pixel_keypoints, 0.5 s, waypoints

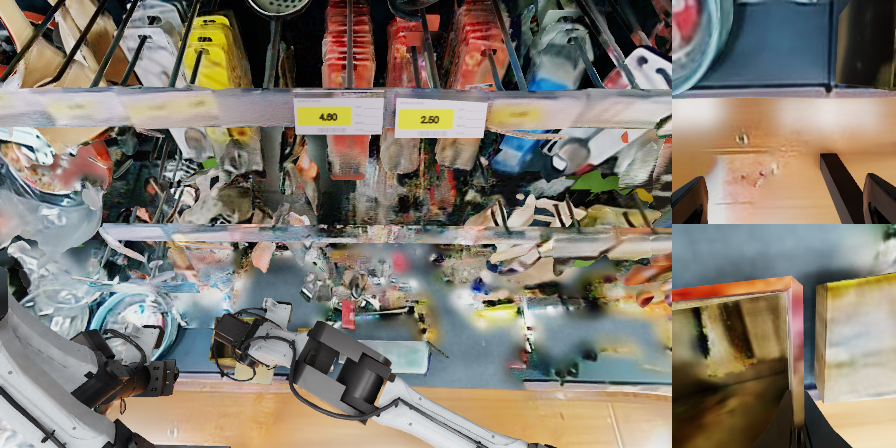R -137 293 980, 6 25 97, 99 8 -8, 3. L -380 317 856, 3 24 97, 100 0 -3, 75. Camera 1131, -2 -48 -88

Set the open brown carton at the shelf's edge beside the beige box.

R433681499440676500447677500 L293733500346723500299722500
